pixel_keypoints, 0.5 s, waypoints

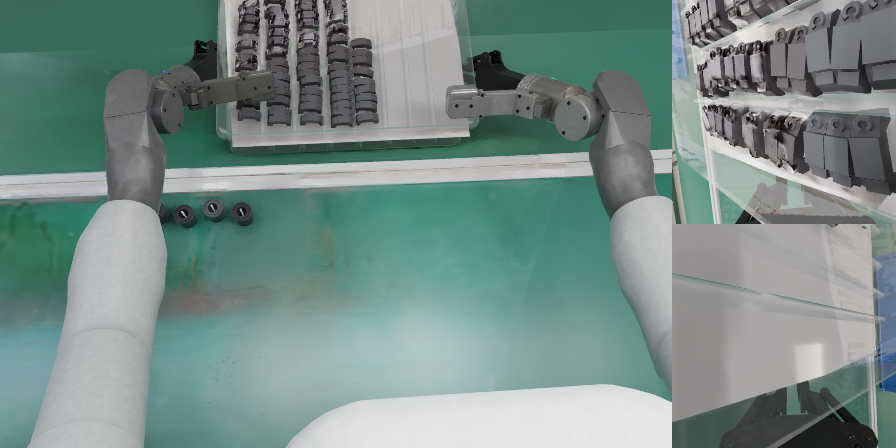R 211 -250 965, -49 -42 76, -4 -86 -50, 11. L -189 -273 976, 24 -49 84, 4 87 49, 13. Camera 890, 0 -31 -95

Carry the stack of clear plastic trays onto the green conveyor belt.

R664297512609285507611253504 L375285517409271514406237511
